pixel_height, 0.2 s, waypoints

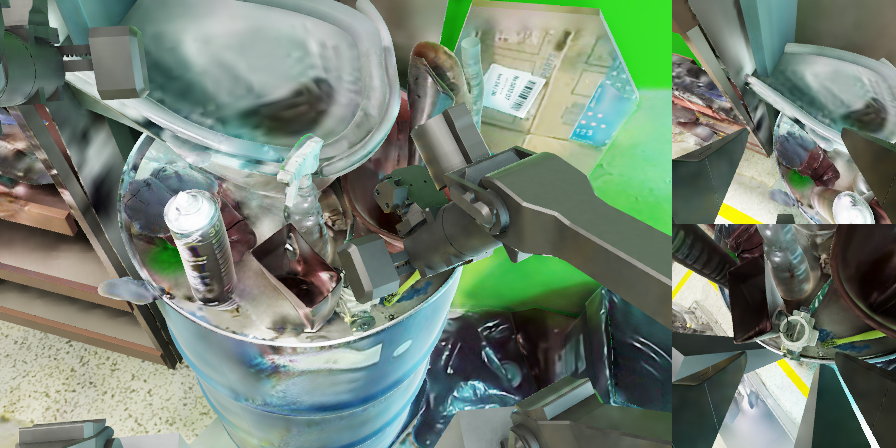R 67 574 336, -45 87 19, 81 31 50, 81. L -264 387 455, -8 64 77, 99 0 11, 86. Camera 717, 2 82 57, 100 -2 0

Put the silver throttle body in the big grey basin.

R383274136506500499501 L065069330500500500500
